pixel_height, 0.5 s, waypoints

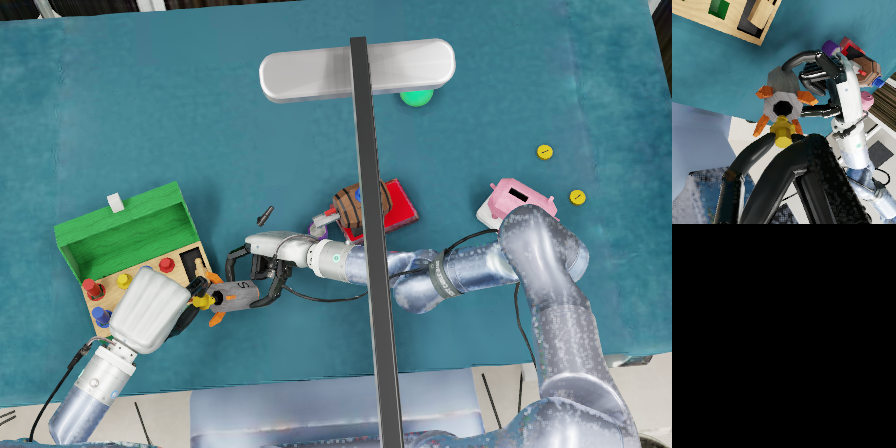R -144 1260 360, -65 35 -67, -68 13 72, 44, tips -12 90 124, -24 127 146, -25 78 85, -39 80 71, -56 81 63. L -200 1180 327, 72 68 13, 41 -57 71, 14, tips 29 96 116, 53 112 138, 40 78 77, 54 79 64, 69 81 54. Camera 1331, 0 94 35, 100 0 0

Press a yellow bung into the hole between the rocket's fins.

R244294071500500500456t500500500i500500500m500500500 L200299148502499499486t500500500m500500500
